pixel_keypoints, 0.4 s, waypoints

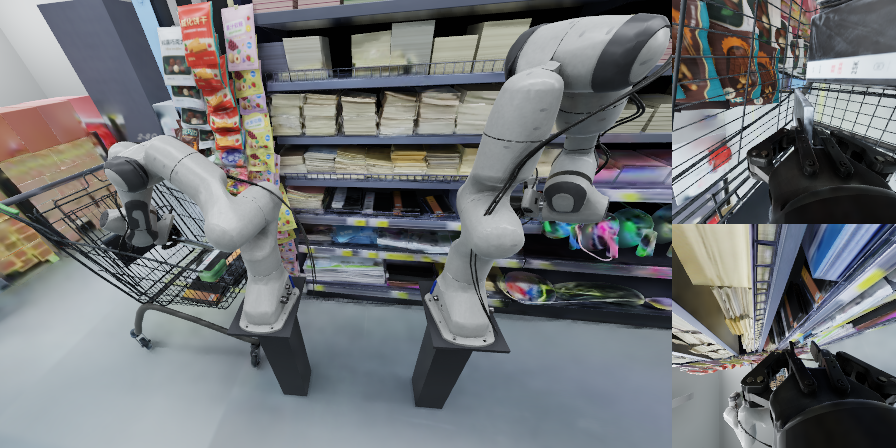R 535 -70 941, -62 -9 78, 29 90 33, 35. L -779 81 1227, 29 29 91, -11 96 -27, 14. Camera 689, -6 -81 -58

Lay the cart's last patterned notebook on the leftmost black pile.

R673475500636461498637485502 L316492441340508447340502445
